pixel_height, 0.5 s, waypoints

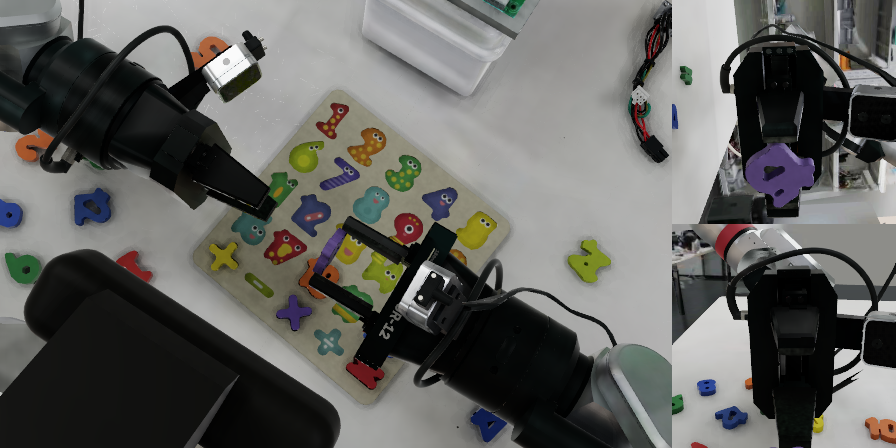R 5 681 96, -85 1 52, 52 -2 85, 40. L -67 679 144, 85 0 -53, -2 -100 -3, 50. Camera 826, 0 98 18, 100 0 0

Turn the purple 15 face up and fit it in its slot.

R343259143499502501489 L323243145500500500501
